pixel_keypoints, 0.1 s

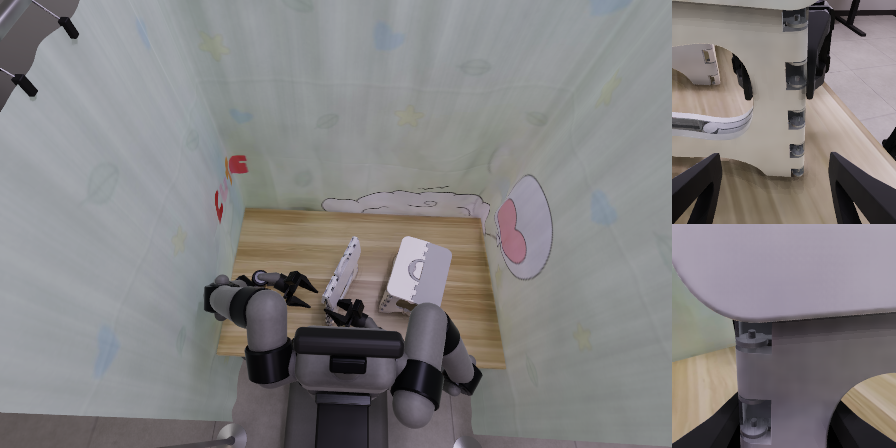R -22 282 1247, -91 -41 12, 40 -73 55, 39. L -86 261 1267, 88 48 2, -39 75 -54, 57. Camera 1350, 1 -49 -87

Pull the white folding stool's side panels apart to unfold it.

R525645503492626511495619494 L449591508473630500483598505
